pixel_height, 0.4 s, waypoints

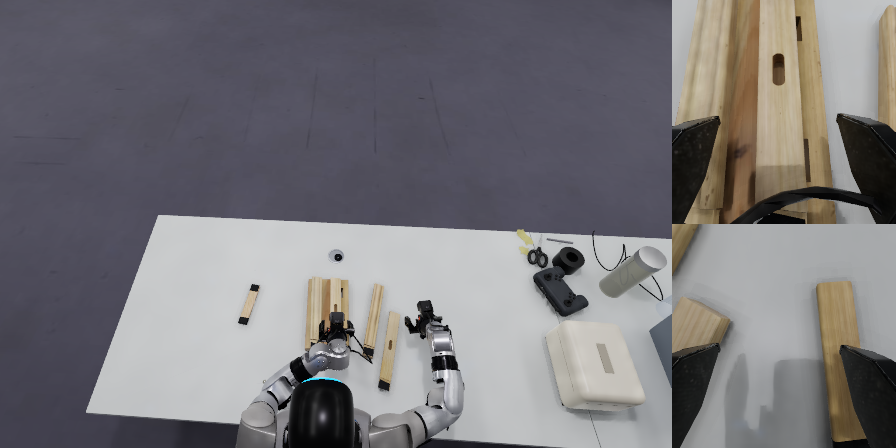R 285 1157 458, -10 79 61, 99 2 14, 67. L 29 1125 427, 0 65 76, 100 1 0, 66. Camera 1207, 2 82 57, 100 -3 0

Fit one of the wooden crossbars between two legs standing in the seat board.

R432315052497490499503 L336322083500500500501
